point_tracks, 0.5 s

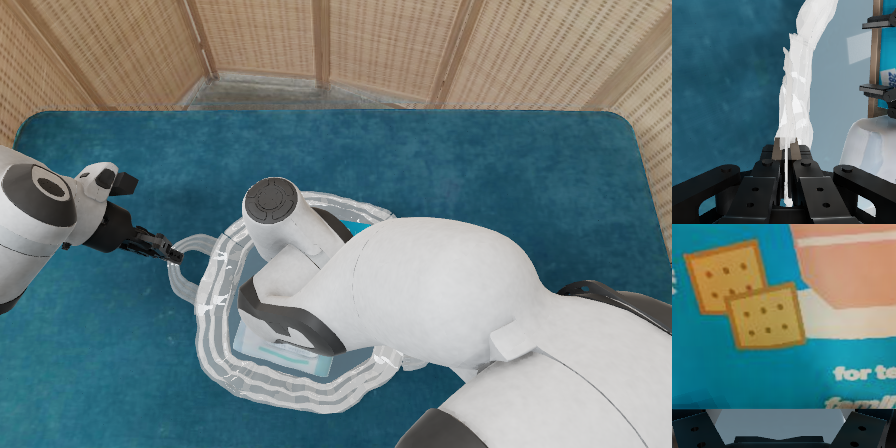R -92 78 866, -3 33 94, -16 93 -33, 68. L -291 56 773, 52 41 75, 82 -1 -57, 2. Camera 856, 2 -35 -94
0: (284.6, 246.1, 0.753)
1: (294.1, 242.4, 0.881)
2: (285.2, 285.0, 0.851)
10: (109.8, 228.8, 0.683)
11: (175.4, 256.1, 0.767)
12: (167.9, 255.7, 0.779)

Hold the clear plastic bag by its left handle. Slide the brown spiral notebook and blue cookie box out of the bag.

0: (321.1, 260.5, 0.740)
1: (324.9, 255.1, 0.868)
2: (319.6, 299.1, 0.838)
10: (106.3, 227.7, 0.680)
11: (172.2, 254.9, 0.765)
12: (165.2, 254.5, 0.776)
